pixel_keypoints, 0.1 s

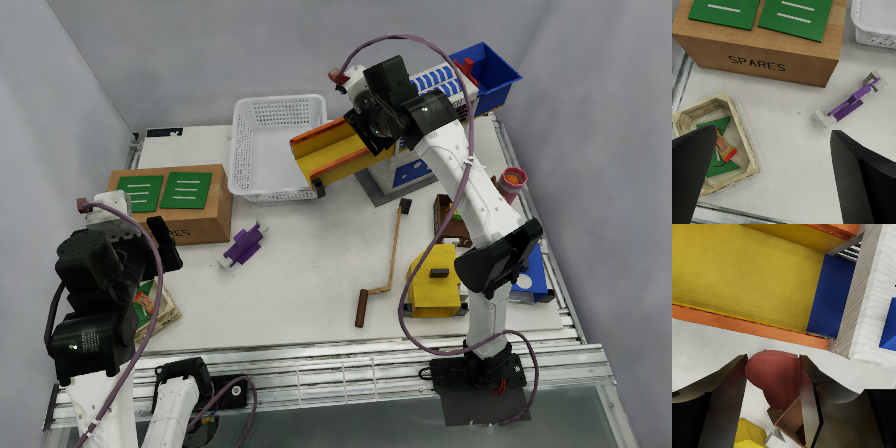R 85 -187 843, -25 -21 95, 73 -68 4, 37. L -342 38 711, -20 -54 82, 98 -19 11, 82. Camera 932, -1 -51 -86

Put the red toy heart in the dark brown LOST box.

R580381477549403483564374483 L296600500340523501279540500
